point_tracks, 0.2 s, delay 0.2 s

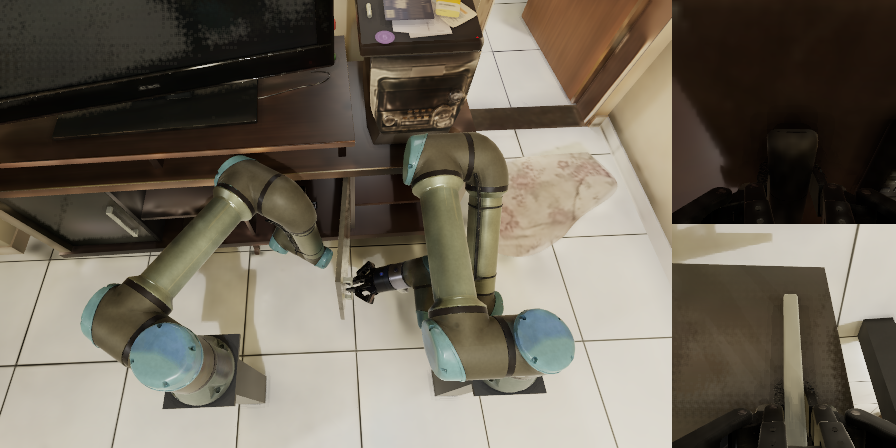R 46 197 1229, -74 27 62, -7 88 -47, 17. L -142 -81 1609, -2 -13 99, -100 7 -1, 35. Camera 1408, -2 -46 -89
0: (381.4, 279.7, 1.155)
1: (350.9, 280.8, 1.238)
2: (350.2, 292.1, 1.220)
10: (299.4, 206.8, 1.490)
11: (294.9, 204.9, 1.609)
12: (308.2, 204.0, 1.609)

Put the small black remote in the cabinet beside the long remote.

0: (381.4, 279.7, 1.155)
1: (350.7, 283.4, 1.234)
2: (350.4, 289.5, 1.224)
10: (299.1, 206.9, 1.490)
11: (291.3, 205.2, 1.609)
12: (311.2, 203.9, 1.610)
